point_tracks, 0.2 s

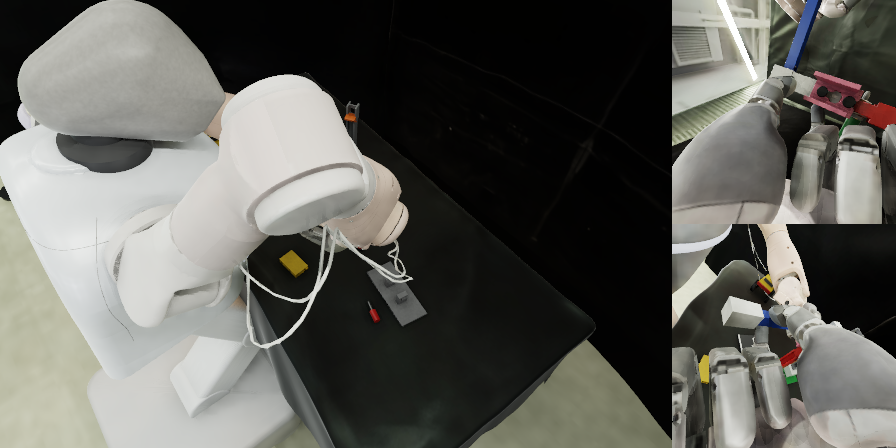R -65 -52 884, -79 -41 45, -3 -71 -70, 11, tips -41 -87 195, -39 -105 194, -22 -78 97, -3 -80 91, 16 -85 80. L -22 -157 1018, 27 44 -86, 82 36 44, 33, tips -45 76 196, -43 118 197, -25 78 97, -3 80 93, 15 86 83. Camera 950, -1 -61 -79
0: (352.1, 222.5, 0.830)
1: (303.3, 203.2, 0.895)
2: (301.9, 191.2, 0.873)
3: (-0.041, -0.087, 0.195)
4: (-0.039, -0.105, 0.194)
5: (-0.022, -0.078, 0.097)
6: (-0.003, -0.080, 0.091)
7: (0.016, -0.085, 0.080)
10: (313.9, 139.5, 1.121)
11: (335.8, 159.3, 1.030)
12: (316.3, 149.1, 1.006)
13: (-0.045, 0.076, 0.196)
14: (-0.043, 0.118, 0.197)
15: (-0.025, 0.078, 0.097)
16: (-0.003, 0.080, 0.093)
17: (0.015, 0.086, 0.083)

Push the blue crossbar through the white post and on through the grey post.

0: (352.6, 220.9, 0.832)
1: (303.6, 199.5, 0.894)
2: (302.8, 191.8, 0.879)
10: (313.8, 139.5, 1.121)
11: (336.2, 159.5, 1.031)
12: (315.8, 148.8, 1.006)
14: (-0.043, 0.117, 0.196)
